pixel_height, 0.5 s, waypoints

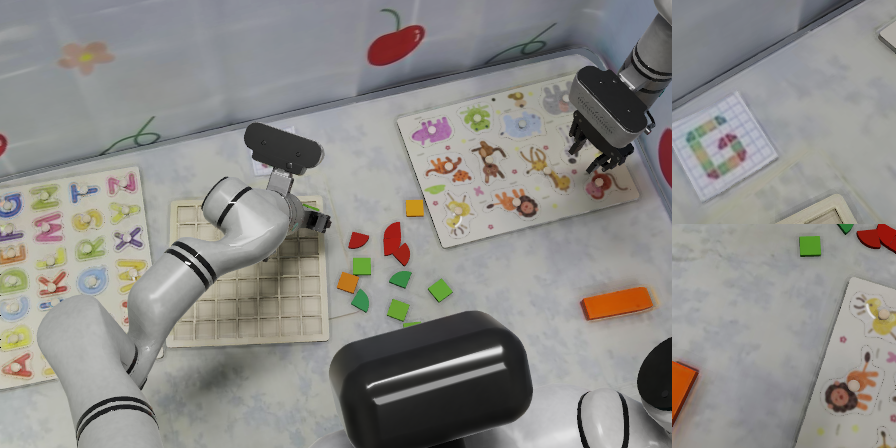R 339 1080 538, -14 98 -10, -60 0 80, 30. L -43 1171 489, 19 91 38, 93 -4 -37, 23. Camera 1212, 0 93 37, 100 0 0

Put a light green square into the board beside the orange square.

R587154132500500500499 L234252040489454496496
